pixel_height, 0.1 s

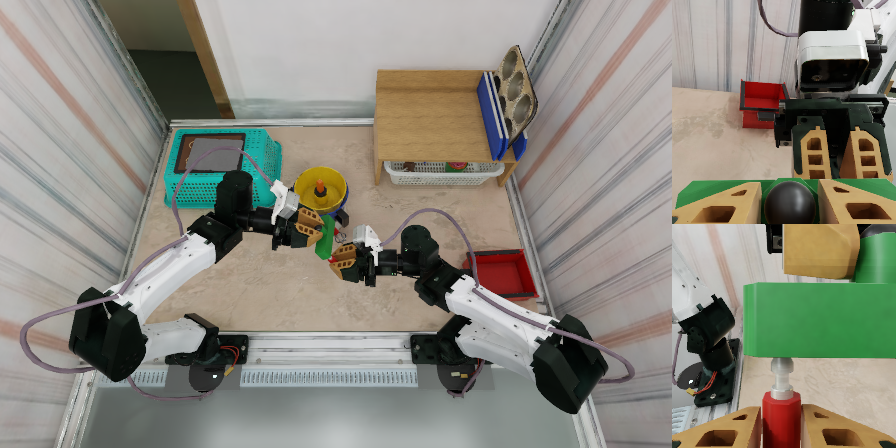R -9 742 315, -99 13 7, 10 17 98, 14. L -47 690 366, 98 14 -12, -9 -17 -98, 22. Camera 960, -1 88 48, 100 1 0

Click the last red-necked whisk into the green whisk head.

R333258231500501499486 L318230271500499500478
